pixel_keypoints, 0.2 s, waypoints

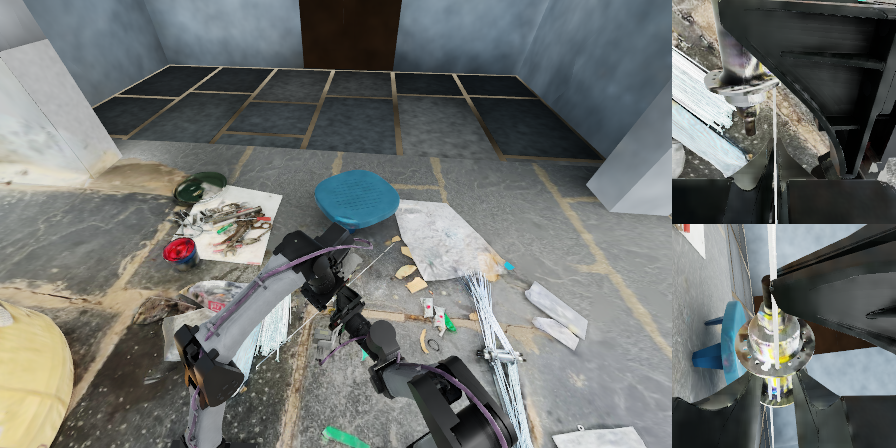R 6 176 749, -68 -60 43, 10 -65 -75, 22. L -37 209 693, 19 55 82, 71 50 -49, 1. Camera 876, 0 -70 -71

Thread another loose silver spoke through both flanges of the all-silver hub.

R534644500501597489503593511 L473597498488623502484618496
